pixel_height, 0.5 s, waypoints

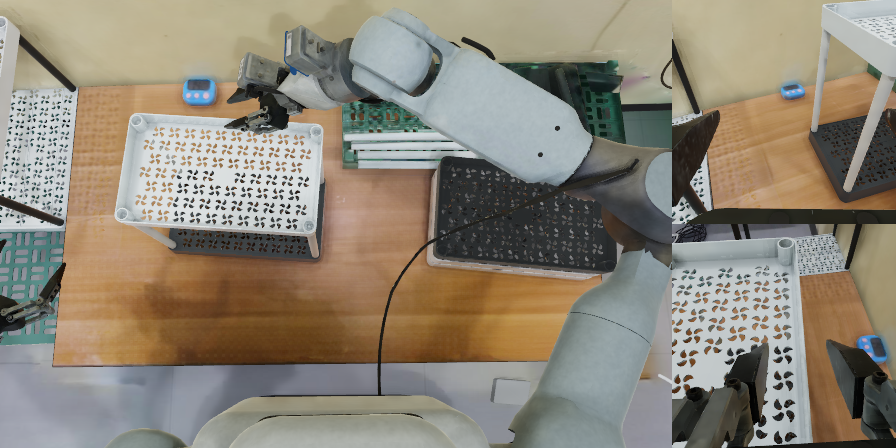R -160 772 345, -76 65 4, 5 0 100, 40. L -457 815 139, 34 26 90, 94 -2 -35, 101. Camera 1104, 0 98 22, 100 0 0

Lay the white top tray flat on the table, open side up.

R229117308500500499491
